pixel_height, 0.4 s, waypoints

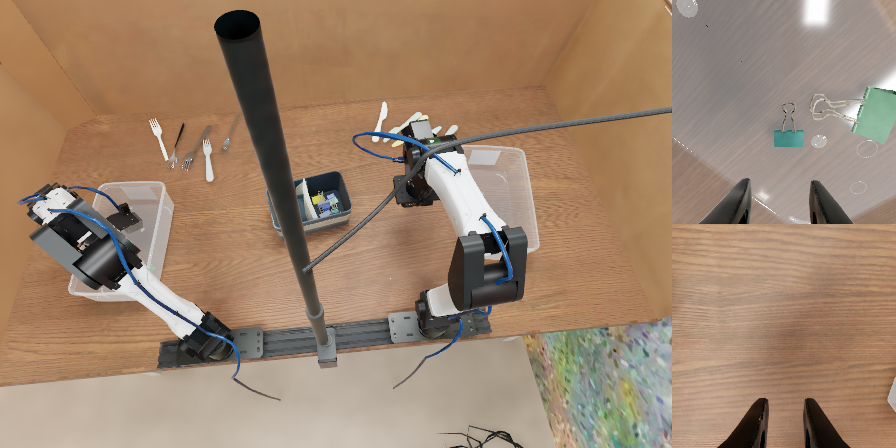R 164 801 474, -1 99 16, 100 0 10, 19. L -581 900 389, -1 100 -2, 75 -1 -66, 30. Camera 965, -2 89 46, 100 2 0

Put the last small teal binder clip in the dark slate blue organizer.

R411201164500500500501 L119253062501500499499
